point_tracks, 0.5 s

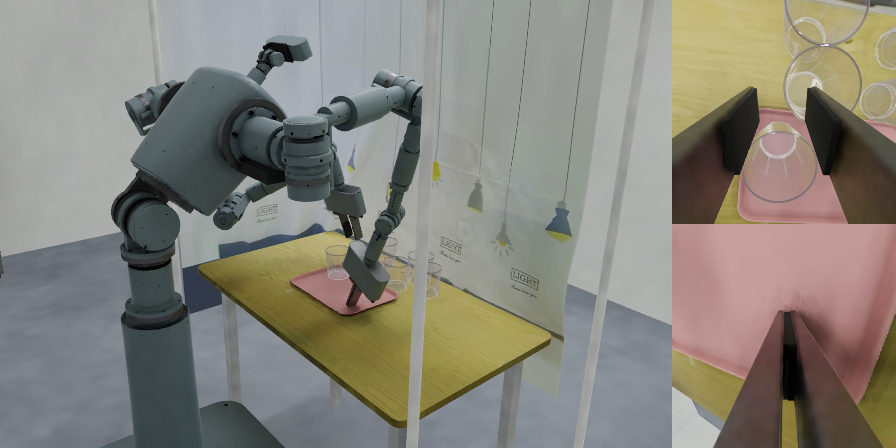R 47 226 1856, -26 72 64, 53 66 -53, 0. L 57 33 2059, 26 84 47, 69 18 -70, 37. Camera 865, 0 -94 -34
0: (364.1, 273.8, 1.779)
1: (350.3, 299.1, 1.861)
2: (354.1, 304.1, 1.851)
10: (344.2, 202.3, 2.002)
11: (359.9, 236.0, 2.039)
12: (347.3, 232.6, 2.079)

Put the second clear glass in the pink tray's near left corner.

10: (347.6, 207.5, 2.012)
11: (362.2, 240.6, 2.051)
12: (351.2, 237.5, 2.086)
